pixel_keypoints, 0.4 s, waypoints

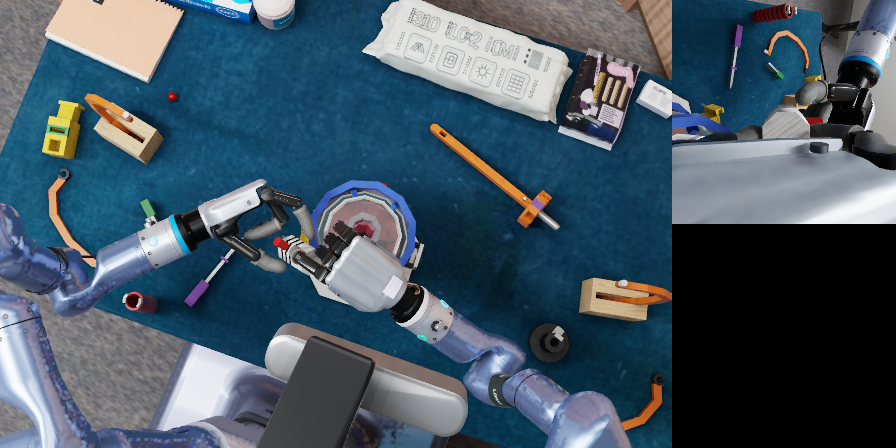R -36 47 1064, -74 -10 67, -59 -37 -71, 36, tips -23 79 134, -29 133 134, -29 84 76, -47 87 73, -63 88 64. L -59 33 1066, 73 63 -27, 66 -76 -1, 45, tips 33 76 136, 38 140 133, 36 85 76, 53 87 71, 71 91 66. Camera 1363, 0 -17 -99

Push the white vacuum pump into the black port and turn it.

R579580522505574495499562519t500500500 L290429461380462502353530505t500501500
